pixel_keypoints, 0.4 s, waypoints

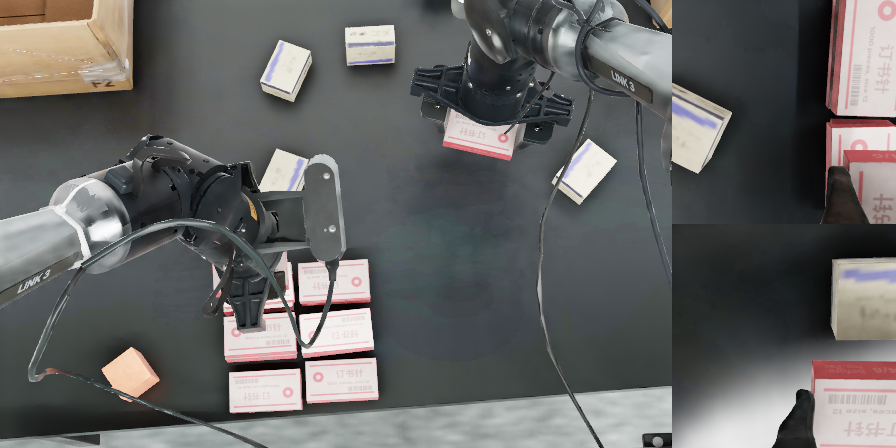R 144 -94 855, 4 30 95, 97 23 -12, 67. L -60 39 798, 20 28 94, 9 95 -31, 38. Camera 853, -4 -31 -95

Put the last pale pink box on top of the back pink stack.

R662271500605343500685370501 L397511504438607505435528502
